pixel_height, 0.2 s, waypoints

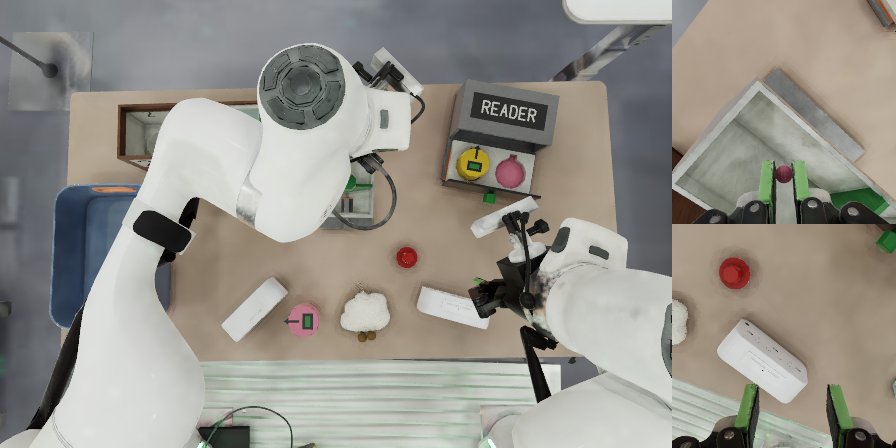R 239 608 -36, -3 100 8, 91 0 42, 44. L 17 634 183, 15 98 15, 71 0 -71, 11. Camera 845, -1 100 8, 100 1 0

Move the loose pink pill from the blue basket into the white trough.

R494279236500499500501 L352145211500500500492
